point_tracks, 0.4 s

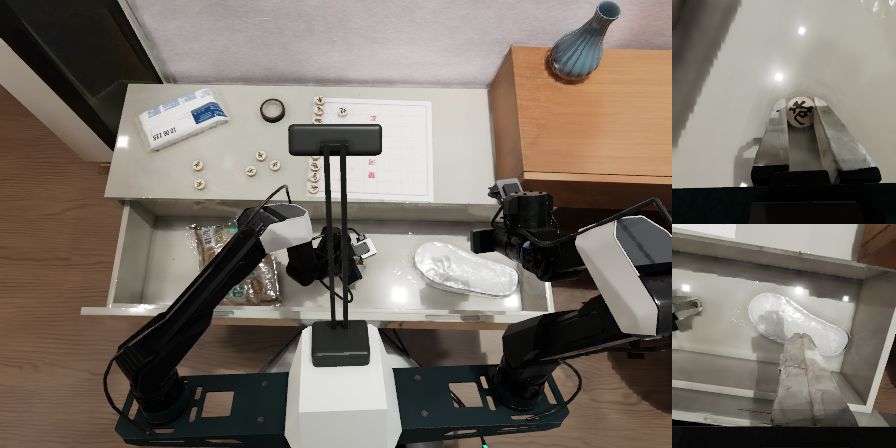R 318 16 897, -5 -17 98, 99 -12 3, 0. L 66 104 1168, 56 1 83, 43 85 -29, 24. Camera 1230, -1 -32 -95
0: (514.8, 243.7, 0.779)
1: (483.8, 232.1, 0.897)
2: (493.3, 230.9, 0.898)
10: (335.6, 265.9, 1.068)
11: (364.0, 269.7, 1.161)
12: (356.8, 255.5, 1.174)

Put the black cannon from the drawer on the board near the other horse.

0: (514.7, 243.5, 0.779)
1: (483.8, 231.9, 0.897)
2: (493.2, 230.7, 0.898)
10: (335.9, 264.7, 1.058)
11: (363.6, 267.7, 1.152)
12: (357.6, 256.0, 1.163)
